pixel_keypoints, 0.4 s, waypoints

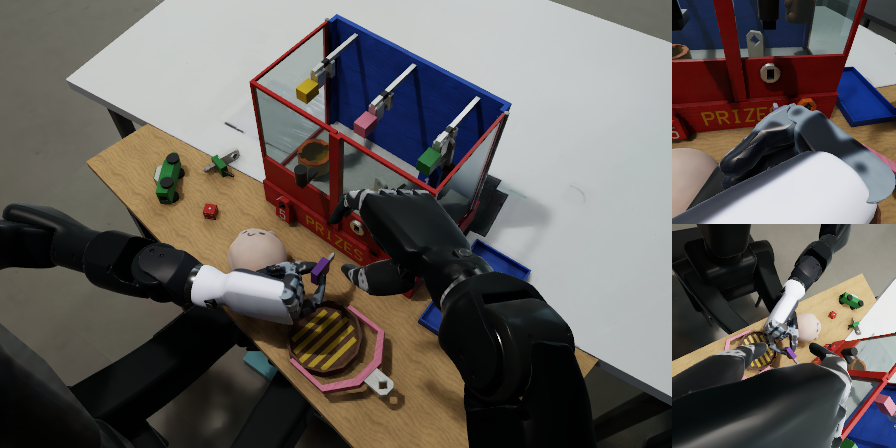R 7 24 592, -63 32 71, -23 -95 22, 45, tips -22 101 166, -25 164 181, -27 98 112, -47 103 114, -63 103 107. L -25 70 812, 70 -26 66, 65 61 -45, 12, tips 47 115 157, 49 153 160, 42 111 102, 62 113 95, 78 117 89. Camera 821, 0 -54 -84

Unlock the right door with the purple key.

R593477503515583499499488502t500501500i500500500 L428605515496563514488549506t500499500i500500500
